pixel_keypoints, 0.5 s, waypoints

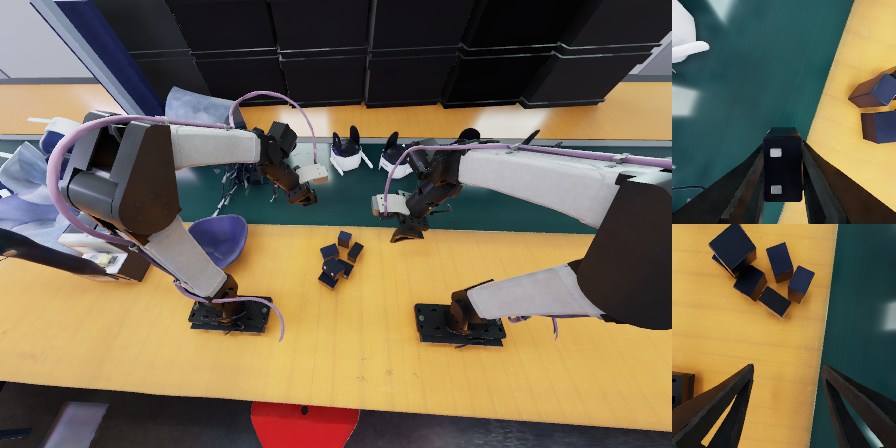R 150 10 559, -40 53 75, -6 -83 55, 68. L -82 -84 652, 45 37 81, 29 80 -52, 30. Camera 594, -3 -55 -84

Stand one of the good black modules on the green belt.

R560473472549542474536497488 L451429612471471591472458582
